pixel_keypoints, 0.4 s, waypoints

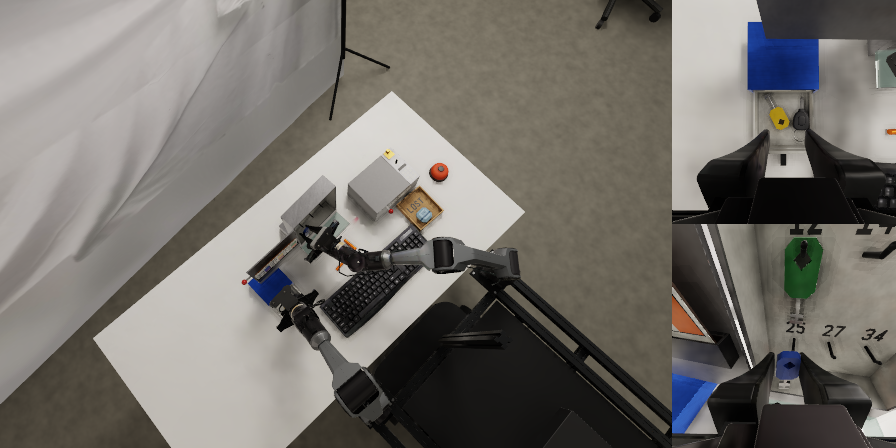R -98 25 1360, -77 -42 49, 57 -79 22, 27. L -135 268 1332, -23 3 97, 71 -68 19, 42. Camera 1434, -1 -28 -96

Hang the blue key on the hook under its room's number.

R497533502467517503474503502 L464632500467610501451635499
